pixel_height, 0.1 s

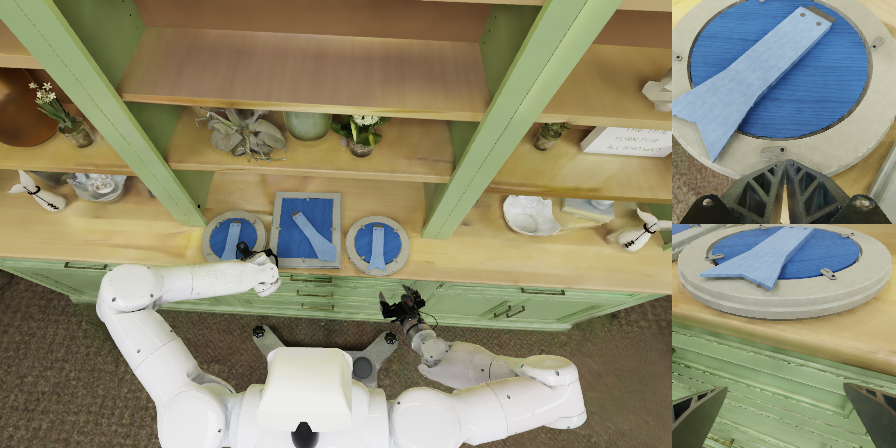R 216 1177 334, -25 53 81, 96 0 29, 83. L -289 1117 433, -35 81 47, 80 0 60, 0. Camera 1353, 1 89 46, 100 -1 0

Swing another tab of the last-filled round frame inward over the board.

R393293176500500500504 L249261227500500500500
